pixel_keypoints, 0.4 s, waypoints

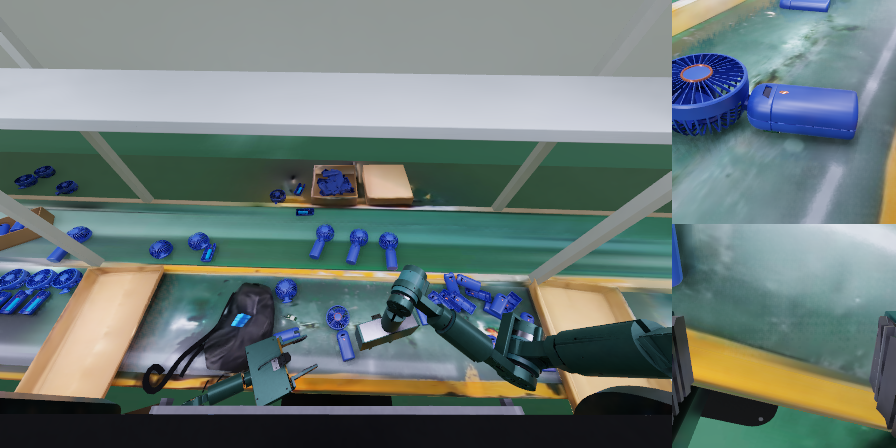R 129 352 686, 0 64 77, 96 -21 17, 57. L -86 388 690, 87 -15 48, 43 70 -57, 80. Base. Camera 893, 0 -64 -77

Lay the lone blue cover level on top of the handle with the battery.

done
